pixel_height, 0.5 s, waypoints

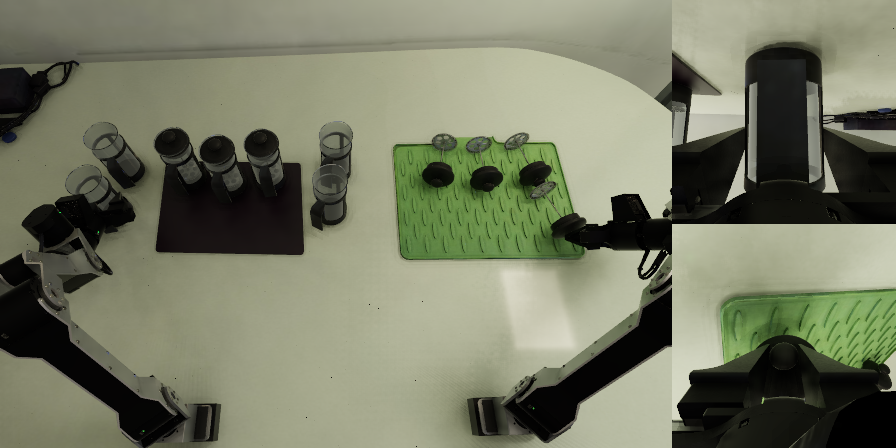R 487 809 346, -42 84 33, -91 -38 -19, 26. L -513 796 436, -15 45 88, -98 1 -18, 69. Camera 867, -1 91 42, 100 1 0

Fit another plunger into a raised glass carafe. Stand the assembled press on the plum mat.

R528223175459531522474 L151210108502526501459
